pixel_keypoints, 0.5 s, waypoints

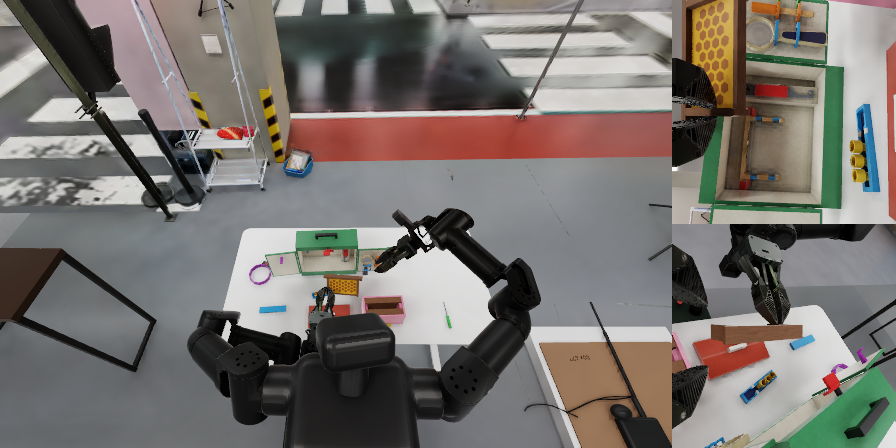R 151 161 1109, -73 57 39, 21 -35 91, 55. L -33 253 1152, 14 -66 74, -99 -4 15, 8. Camera 1263, -2 -62 -79

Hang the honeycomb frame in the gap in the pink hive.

R566539500539570505541558496 L496635499500593493504593494
